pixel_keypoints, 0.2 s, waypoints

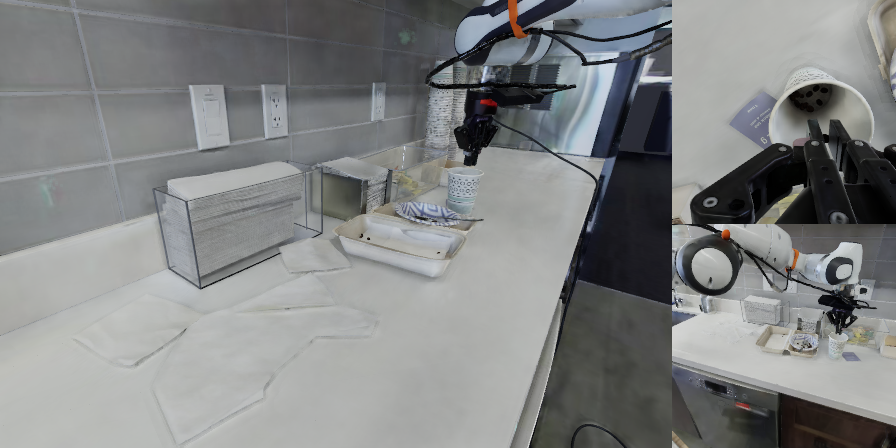R 338 -160 884, -2 90 44, -86 21 -46, 12. Camera 329, 1 -92 -38

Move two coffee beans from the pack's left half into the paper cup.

R640333507634405503628407509
